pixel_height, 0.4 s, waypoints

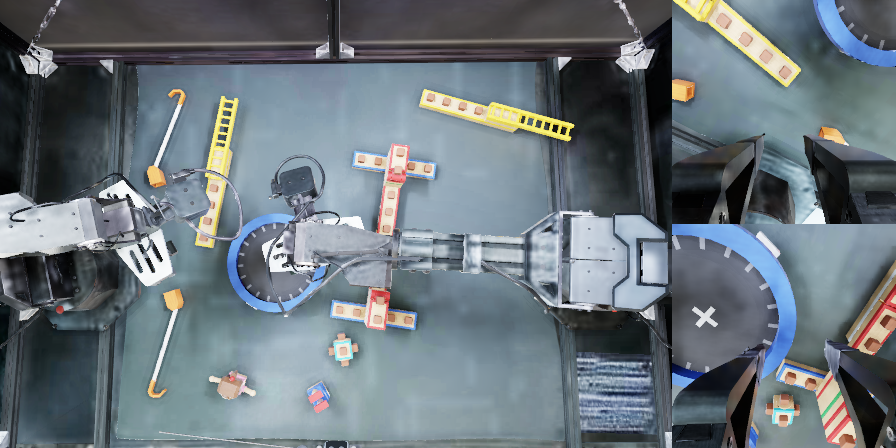R -34 733 42, 1 100 4, 96 -2 27, 42. L -283 701 54, 0 100 1, 50 0 -87, 29. Camera 853, -1 99 11, 100 1 0

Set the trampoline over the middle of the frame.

R320247112497501500501 L162240151499499501501
